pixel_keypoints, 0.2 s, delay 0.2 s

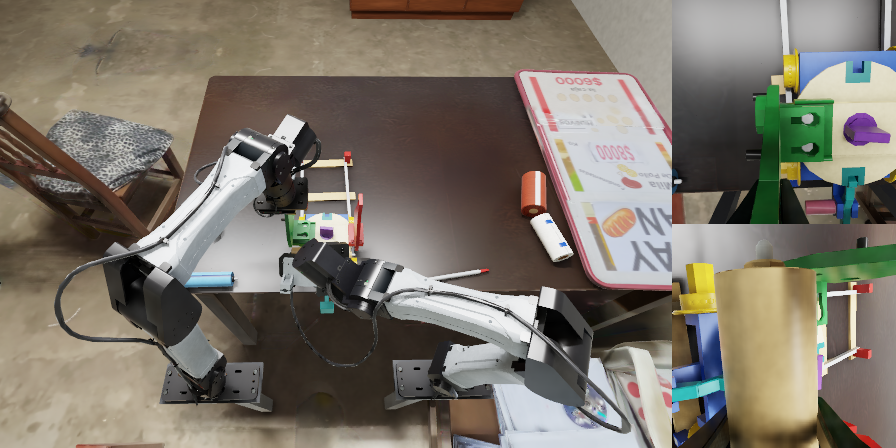R -31 68 752, -29 -24 93, 0 -97 -25, 36. L -106 -36 754, 0 27 96, 100 0 0, 8. Camera 843, 2 -51 -86

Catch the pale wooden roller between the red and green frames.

R502578500486553494486541506 L441451515454479512446479512
